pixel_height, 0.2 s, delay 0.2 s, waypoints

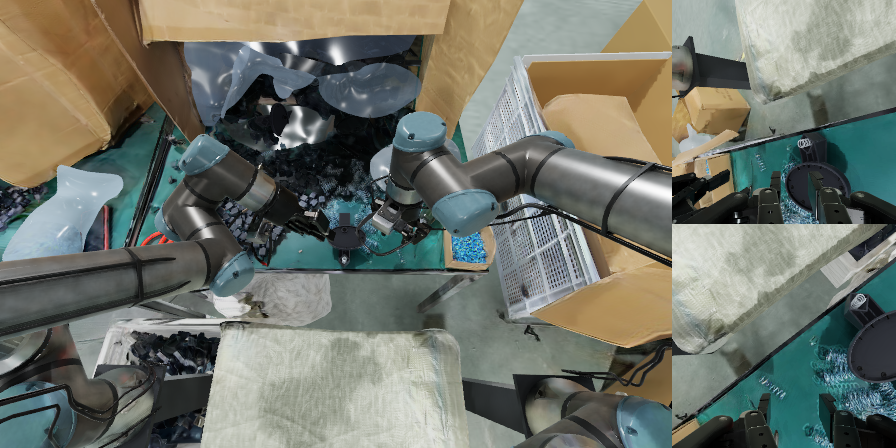R 114 654 266, 0 99 -15, -78 9 62, 46. L -49 620 258, 64 74 -18, -70 67 24, 28. Camera 742, -4 91 42, 100 4 0

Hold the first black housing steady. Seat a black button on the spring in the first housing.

R395237089500499501499 L297221054410432548501
